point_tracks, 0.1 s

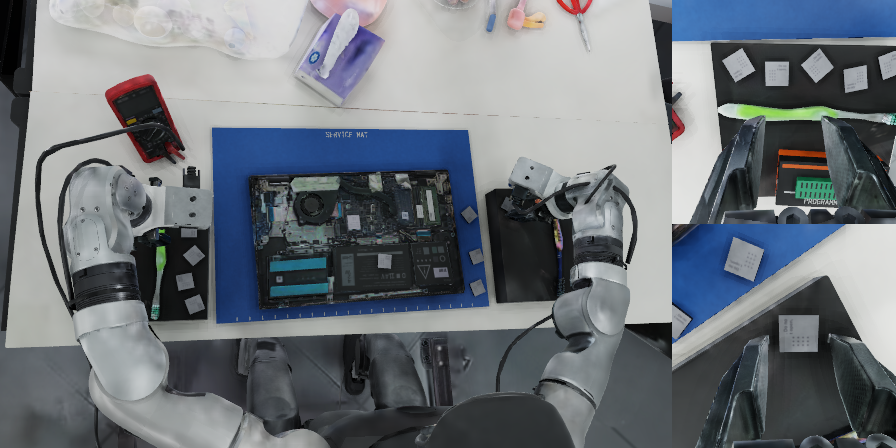R 309 -32 906, -41 8 91, 46 -84 28, 35. L -233 4 716, 6 21 98, 3 98 -21, 34. Camera 858, 19 -20 -96
0: (571.7, 196.5, 0.797)
1: (509.2, 218.8, 0.898)
2: (520.7, 192.3, 0.914)
10: (125.4, 204.9, 0.599)
11: (164.4, 246.2, 0.710)
12: (165.9, 207.4, 0.722)

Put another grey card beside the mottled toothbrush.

0: (571.7, 196.5, 0.797)
1: (509.0, 219.0, 0.898)
2: (520.7, 192.0, 0.914)
10: (125.5, 204.7, 0.599)
11: (164.5, 246.6, 0.710)
12: (166.0, 207.2, 0.722)
